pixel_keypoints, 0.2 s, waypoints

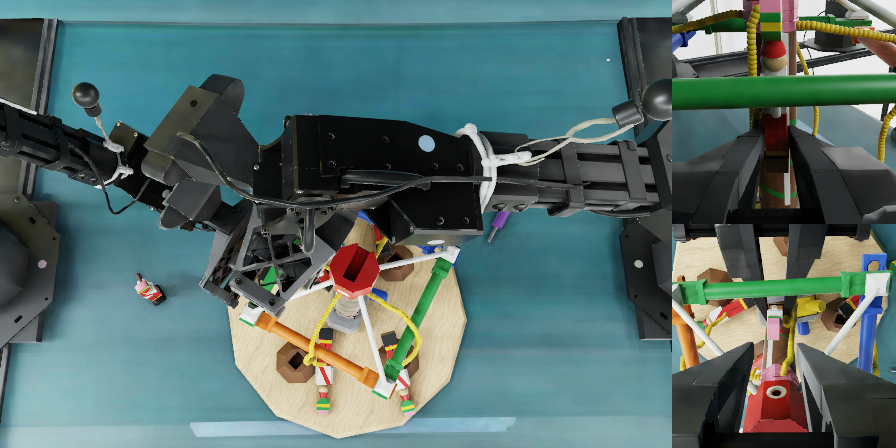R -30 17 542, -7 24 97, 52 -82 24, 25. L -22 54 641, 85 47 -24, -52 82 -24, 12. Camera 775, 1 -28 -96

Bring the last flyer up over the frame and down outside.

R472497558456572546481514545 L391495498475585502485562498
